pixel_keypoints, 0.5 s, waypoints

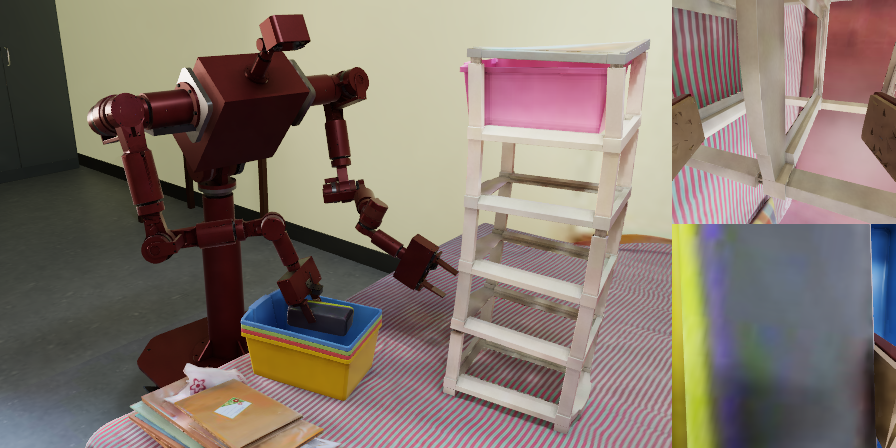R -58 247 1720, 40 89 23, -38 39 -84, 54. L 309 163 1723, 79 53 -31, 33 -80 -50, 74. Camera 1000, 0 -94 -34

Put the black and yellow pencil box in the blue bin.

R463593509484641503477655515 L574552500618566499602608501
